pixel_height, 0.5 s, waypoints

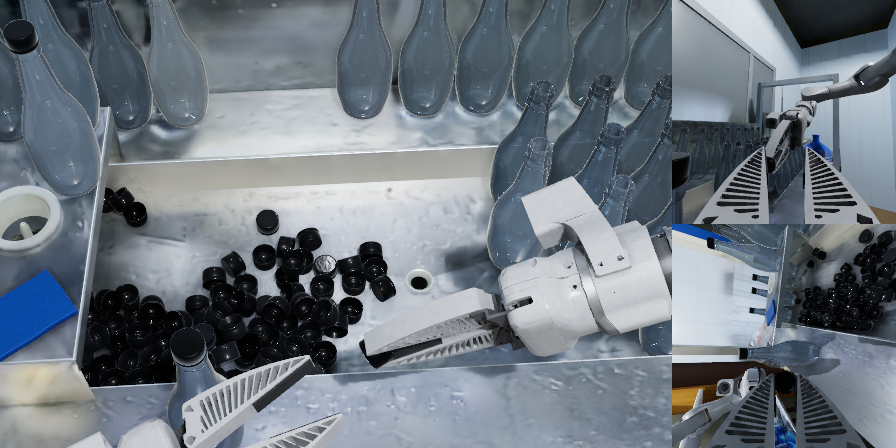R 46 732 401, -91 42 -8, 40 90 16, 27. L -20 707 339, 87 -18 45, 45 -4 -89, 49. Camera 981, 0 81 59, 100 0 0

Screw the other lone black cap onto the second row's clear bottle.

R378364287486495526473 L312398274500500500501
